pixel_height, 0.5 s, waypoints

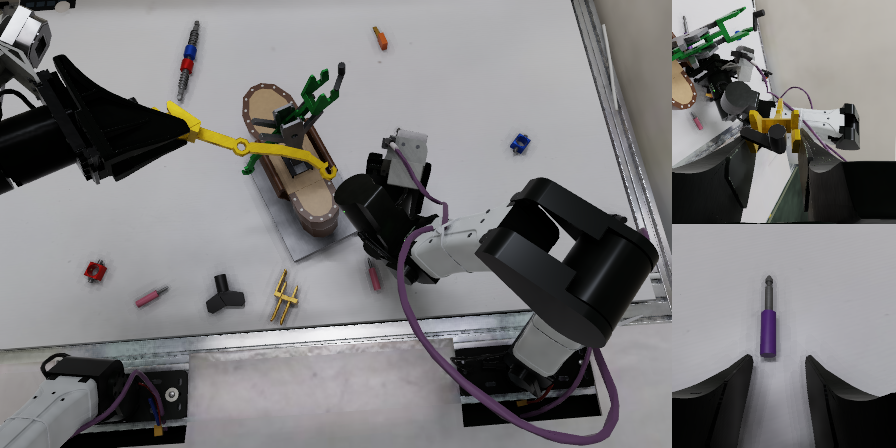R 95 777 368, 20 35 92, 98 -2 -21, 44. L -170 439 256, 78 23 58, 38 -91 -15, 35. Camera 804, -1 94 33, 100 1 0

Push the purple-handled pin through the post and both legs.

R393160027501497504501 L170130365500500500465
